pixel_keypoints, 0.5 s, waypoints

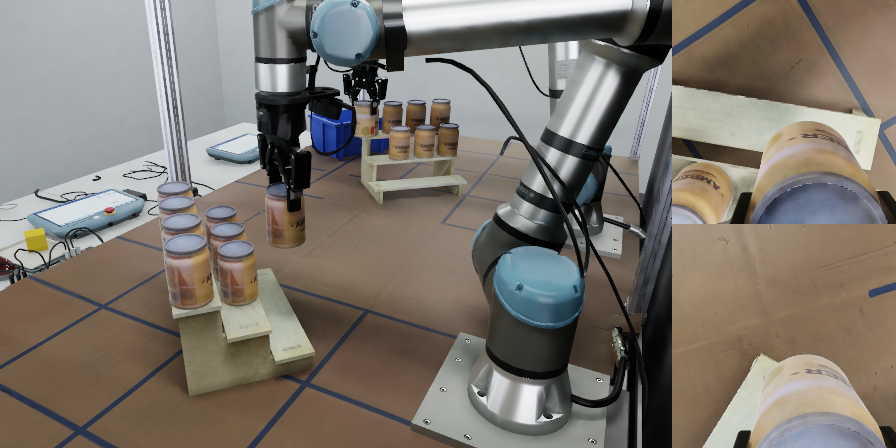R 79 -319 1476, 0 91 41, -74 -28 61, 64. L -82 -38 844, 0 91 41, 50 36 -79, 64. Camera 593, 0 -91 -41

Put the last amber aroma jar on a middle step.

R543225531549291543534290516 L403309363420442397398433349
